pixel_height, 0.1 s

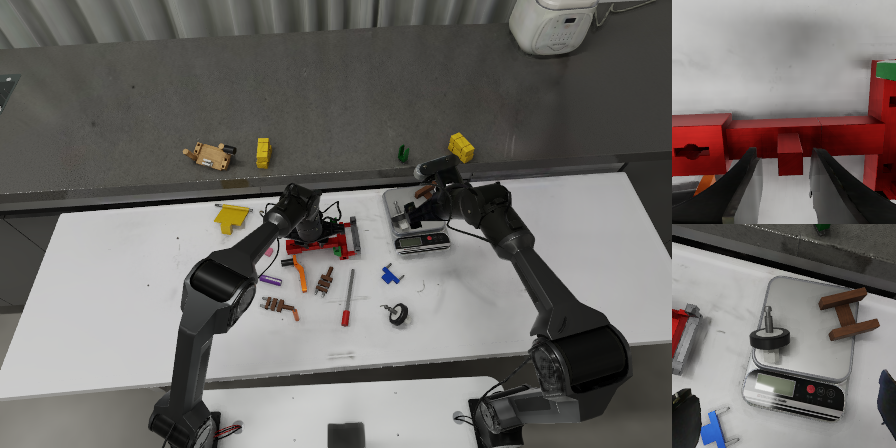R 189 723 498, -18 83 53, 93 -4 37, 99. L -70 893 505, 5 99 12, 100 -5 4, 26. Camera 933, -1 85 53, 100 2 0

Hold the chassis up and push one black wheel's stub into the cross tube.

R421197206494497498500 L314244040500500500501
